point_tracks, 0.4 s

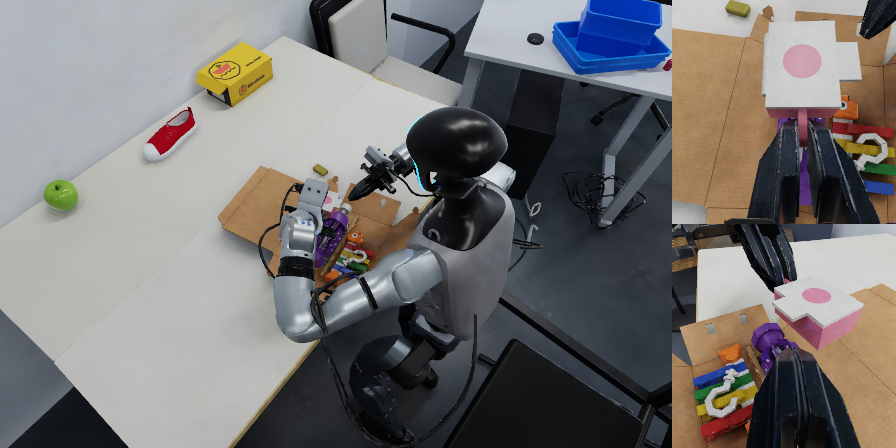R 38 -62 1045, -79 60 -11, -57 -66 49, 0. L -33 -16 1017, 25 -15 96, 94 27 -21, 5. Camera 958, 0 -59 -81
0: (394.3, 165.5, 1.058)
1: (355.4, 199.5, 1.040)
2: (350.2, 193.9, 1.050)
10: (303.4, 225.1, 0.903)
11: (326.2, 218.4, 1.015)
12: (315.6, 215.4, 1.020)

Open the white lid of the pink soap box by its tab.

0: (382.2, 170.9, 1.048)
1: (343.4, 206.2, 1.032)
2: (338.2, 200.6, 1.042)
10: (303.4, 225.2, 0.903)
11: (325.2, 218.3, 1.016)
12: (316.7, 215.9, 1.020)
